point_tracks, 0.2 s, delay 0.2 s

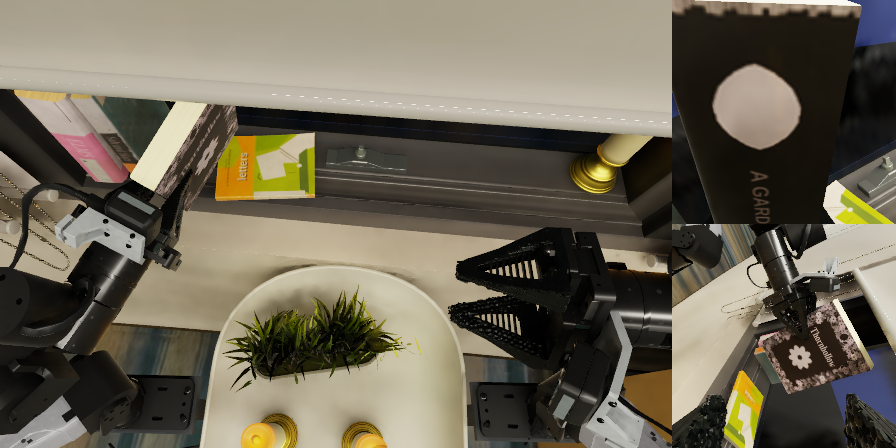R 110 58 361, -98 -5 21, -11 -73 -68, 58. L -171 -53 464, 45 -85 26, 86 50 12, 24. Camera 708, 0 -42 -91
0: (630.1, 307.0, 0.336)
1: (464.2, 321.4, 0.388)
2: (473.4, 263.1, 0.335)
10: (108.6, 273.5, 0.432)
11: (193.7, 184.7, 0.467)
12: (156.7, 163.9, 0.461)

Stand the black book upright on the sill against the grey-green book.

0: (629.1, 309.5, 0.339)
1: (465.5, 327.0, 0.392)
2: (471.7, 266.6, 0.341)
10: (104.9, 245.2, 0.456)
11: (141.8, 153.4, 0.513)
12: (118.3, 153.4, 0.513)
